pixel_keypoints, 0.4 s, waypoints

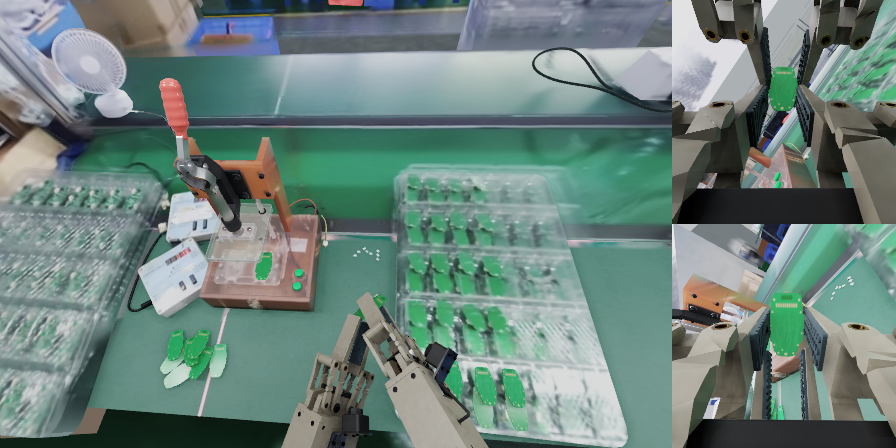R 52 115 408, -35 -55 76, 57 52 63, 26. L 30 142 404, 35 -86 36, 61 50 61, 23. Camera 561, -5 -54 -84

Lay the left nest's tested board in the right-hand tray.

R591767483533627498545639478 L486822489529677494509663487
